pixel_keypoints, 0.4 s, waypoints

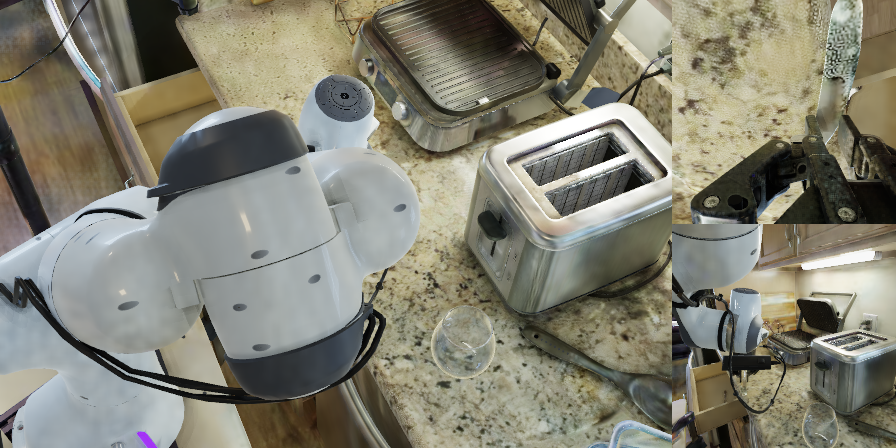R -46 -36 1287, -16 33 93, -98 4 -19, 20. Camera 1052, 0 -60 -80

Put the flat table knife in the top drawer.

R392343559393388554382389556
